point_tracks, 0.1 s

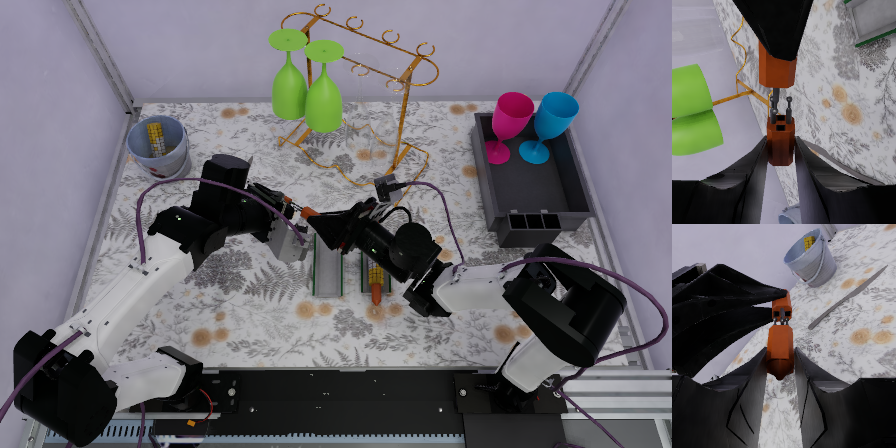R -32 -12 865, -75 -62 25, 46 -21 86, 20. L -106 -42 886, 61 -11 78, -33 87 38, 20. Camera 945, -1 -50 -86
0: (368.4, 259.0, 0.835)
1: (312.8, 219.5, 0.848)
2: (323.6, 215.1, 0.882)
10: (229.0, 206.6, 0.792)
11: (276.6, 210.8, 0.894)
12: (282.6, 191.9, 0.879)

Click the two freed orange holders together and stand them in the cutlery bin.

0: (368.4, 259.0, 0.835)
1: (315.6, 218.4, 0.856)
2: (321.0, 216.2, 0.873)
10: (229.5, 205.7, 0.790)
11: (279.0, 204.6, 0.887)
12: (282.0, 195.2, 0.879)
